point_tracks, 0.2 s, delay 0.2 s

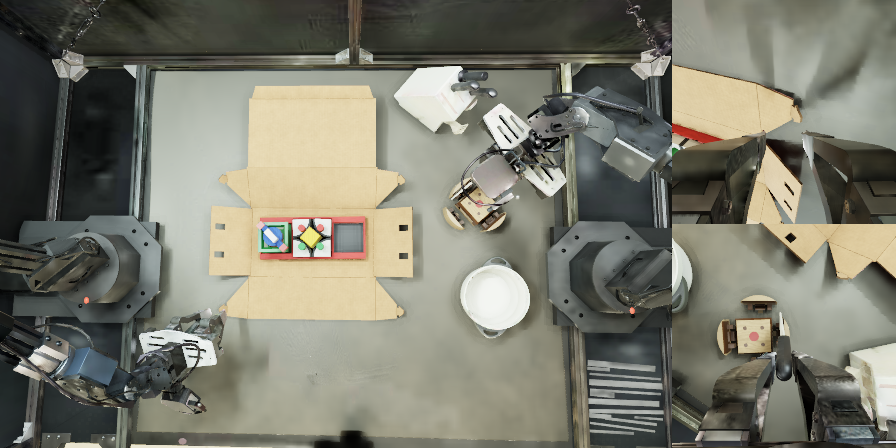R 255 -86 732, -25 24 94, -63 -78 3, 13. L -223 168 801, 35 -27 90, -93 5 37, 27. Camera 860, -3 -10 -99
0: (536.0, 143.1, 0.620)
1: (493.4, 180.4, 0.732)
2: (481.0, 165.3, 0.733)
10: (170.3, 349.6, 0.693)
11: (204.8, 314.6, 0.810)
12: (225.9, 315.4, 0.792)

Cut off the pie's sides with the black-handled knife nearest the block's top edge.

0: (536.4, 142.7, 0.620)
1: (491.1, 177.2, 0.732)
2: (483.6, 168.0, 0.733)
10: (170.2, 349.5, 0.693)
11: (204.5, 314.5, 0.810)
12: (226.0, 315.4, 0.792)
